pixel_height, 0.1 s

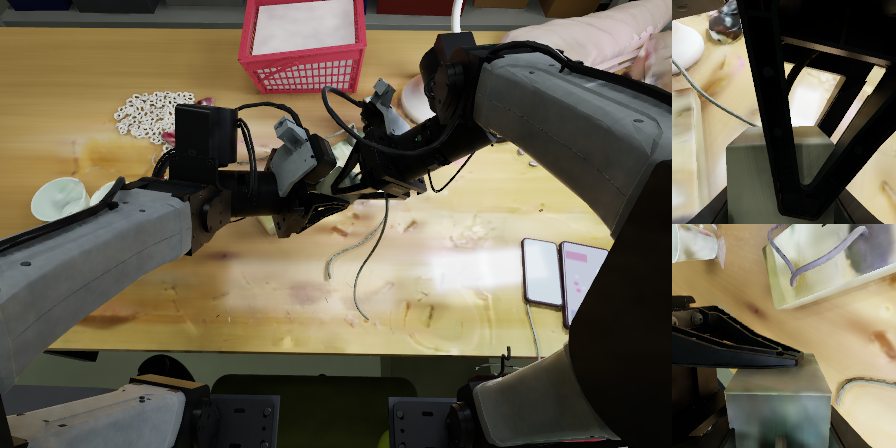R 16 413 274, -73 68 -1, 66 71 24, 37. L -3 424 275, 85 43 29, 33 0 -94, 40. Camera 559, 0 88 47, 100 0 0

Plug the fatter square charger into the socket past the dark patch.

R349189145500500500463 L334193134500500500525
